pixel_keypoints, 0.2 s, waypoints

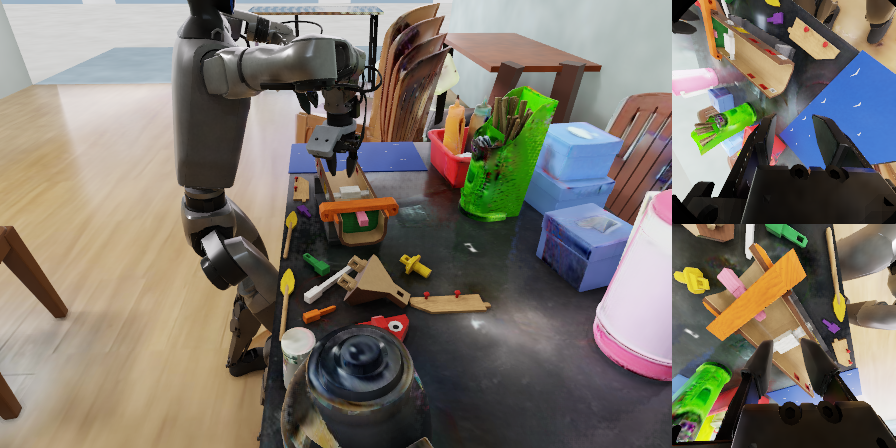R 11 -103 842, 4 84 54, -90 -21 39, 30. L -65 -309 1109, 35 94 1, -46 16 88, 40. Camera 519, 0 -84 -54

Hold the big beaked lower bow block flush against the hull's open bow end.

R506341482516436476494424489 L460263500470334503481318497
